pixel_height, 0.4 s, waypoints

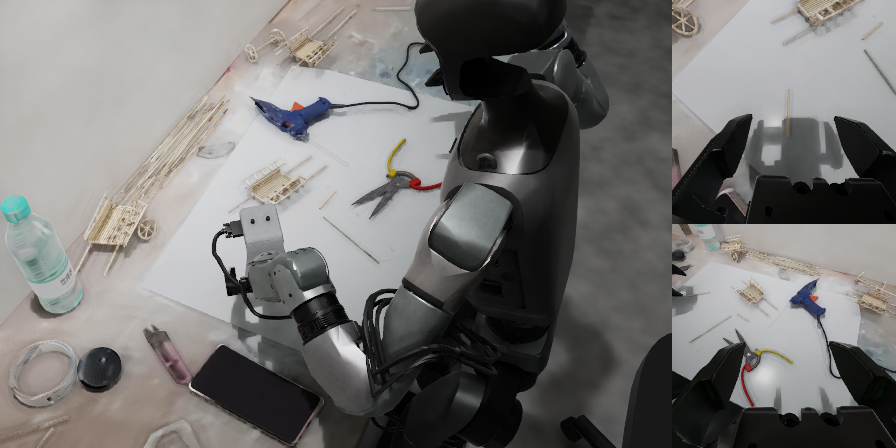R 154 663 909, -81 58 -2, 0 3 100, 82. L -95 793 597, -15 75 64, 97 0 23, 82. Camera 847, 1 76 65, 100 -1 0

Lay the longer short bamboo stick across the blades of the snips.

L262279014500501500435
